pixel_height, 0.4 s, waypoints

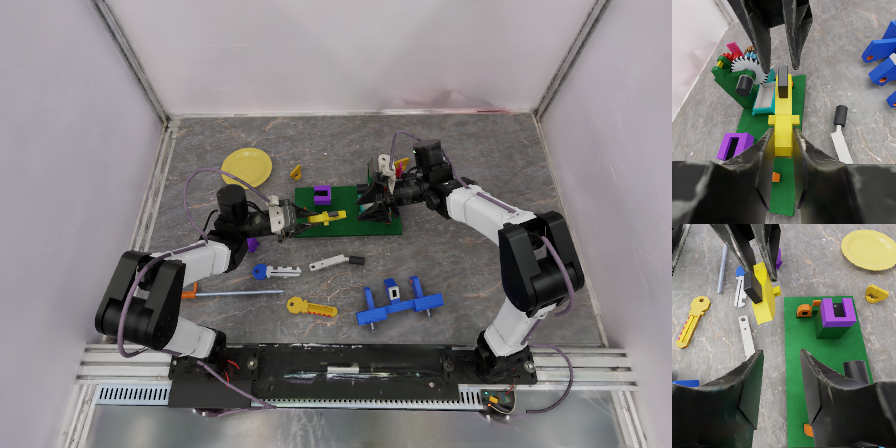R 32 809 483, -96 28 -1, -1 1 100, 37. L -75 811 458, 97 11 20, 15 34 -93, 16. Camera 962, -3 88 48, 100 3 0

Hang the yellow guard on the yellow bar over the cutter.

R359210164536481520500 L315219149500500500484
